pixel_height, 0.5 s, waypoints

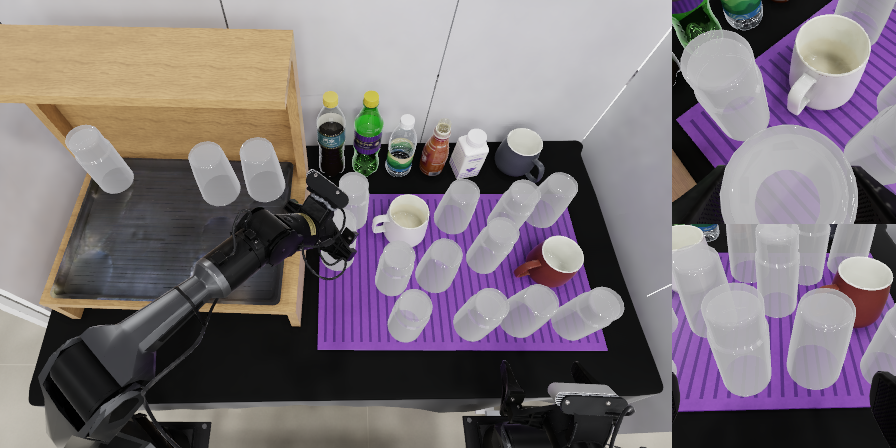R 307 673 101, 2 49 87, 100 1 -3, 101. L 0 680 352, 44 77 46, 73 -1 -69, 60. Camera 865, -1 89 46, 100 1 0

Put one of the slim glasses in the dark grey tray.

R543372192 L302195279504488497459
